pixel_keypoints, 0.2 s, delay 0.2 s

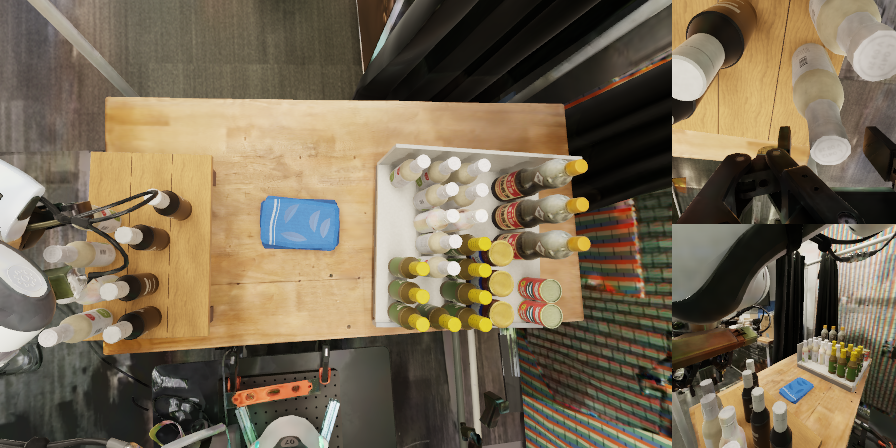R -438 -19 601, -15 -15 98, -98 16 -12, 53. Camera 912, 14 -9 -99

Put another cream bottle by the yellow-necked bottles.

R191504543258482534216490534
